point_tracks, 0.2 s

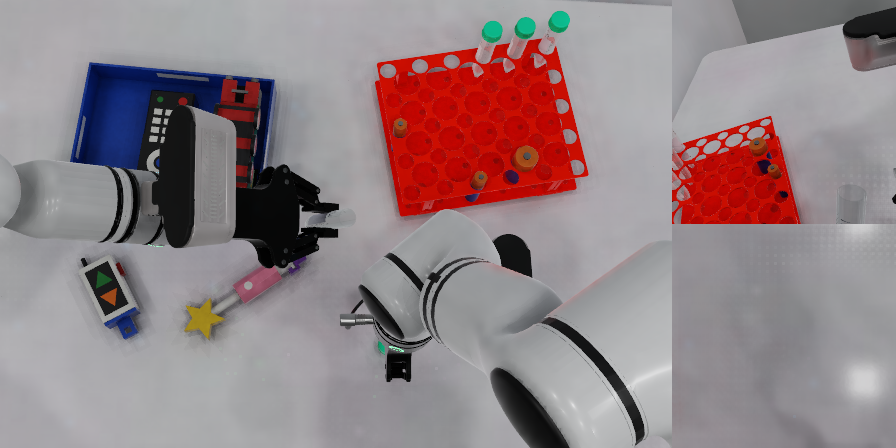R 61 126 901, 0 28 96, 0 96 -28, 34. L -11 -3 791, 75 5 66, -1 100 -7, 16. Camera 932, 0 -27 -96
0: (402.0, 324.7, 0.786)
1: (393.1, 318.8, 0.908)
2: (394.3, 370.0, 0.893)
10: (215.2, 212.0, 0.711)
11: (324.3, 239.6, 0.790)
12: (324.8, 201.1, 0.792)

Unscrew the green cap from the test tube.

0: (407.5, 318.1, 0.760)
1: (393.7, 311.3, 0.882)
2: (394.6, 364.9, 0.867)
10: (231.8, 213.3, 0.720)
11: (341.1, 220.6, 0.797)
12: (338.7, 199.4, 0.799)
